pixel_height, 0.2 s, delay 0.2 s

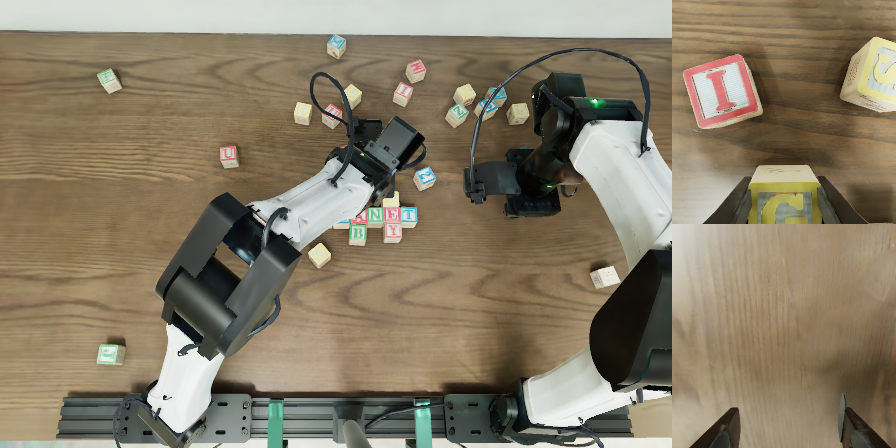R 299 678 272, 0 100 0, -1 0 100, 45. L 60 745 351, 1 88 48, 100 -1 0, 29. Camera 787, 2 95 32, 100 -2 0

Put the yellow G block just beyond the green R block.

R509203109500500500501 L359185031497500501490
